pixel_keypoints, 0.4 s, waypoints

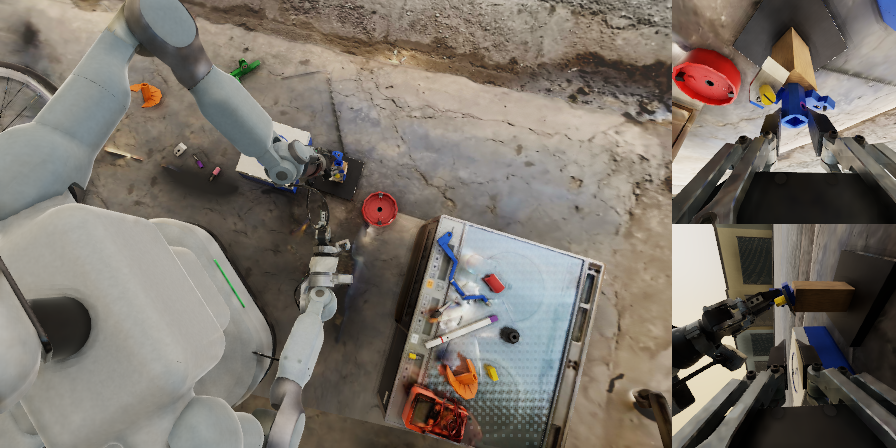R -36 -57 1119, 2 -98 19, 6 20 98, 11. L 7 -182 1119, 44 -13 89, -45 -89 9, 26. Camera 1253, 0 -11 -99

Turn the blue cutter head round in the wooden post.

R487530500488471504489473496 L483408488501405488504414491
